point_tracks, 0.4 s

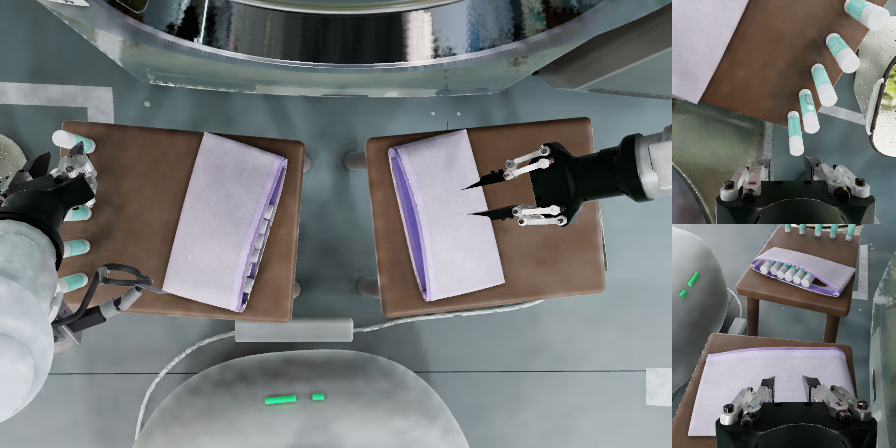R 170 -29 649, -73 14 67, -24 -97 -5, 30. L -295 -77 570, -21 -53 82, -95 31 -5, 36. Camera 956, 6 3 -100
0: (574.5, 180.7, 0.568)
1: (478.6, 219.9, 0.650)
2: (469.5, 180.3, 0.648)
10: (35.4, 209.5, 0.472)
11: (38.3, 160.8, 0.569)
12: (88.3, 145.1, 0.572)

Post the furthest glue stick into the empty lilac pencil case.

0: (575.0, 180.6, 0.568)
1: (478.9, 219.4, 0.650)
2: (469.9, 180.0, 0.647)
10: (39.1, 210.1, 0.476)
11: (40.4, 159.6, 0.571)
12: (91.1, 144.8, 0.574)
